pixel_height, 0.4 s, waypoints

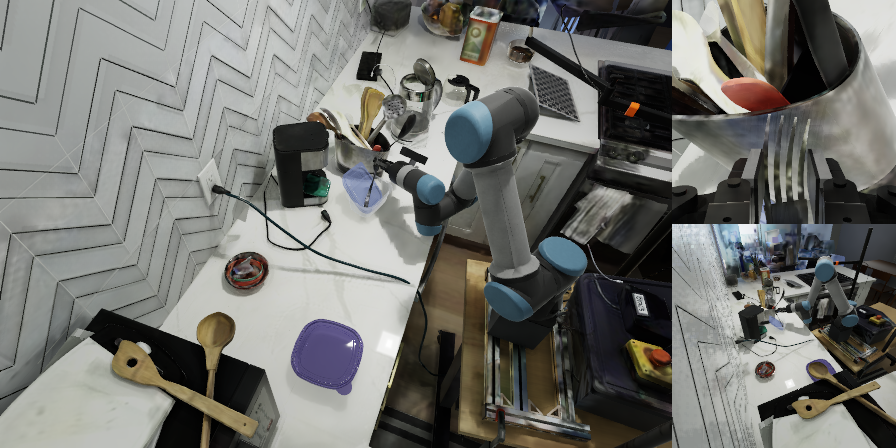R 157 957 1041, -41 38 83, 81 56 14, 21. Camera 1093, 1 78 63, 100 -1 0

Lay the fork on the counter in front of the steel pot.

R382154172500500500479
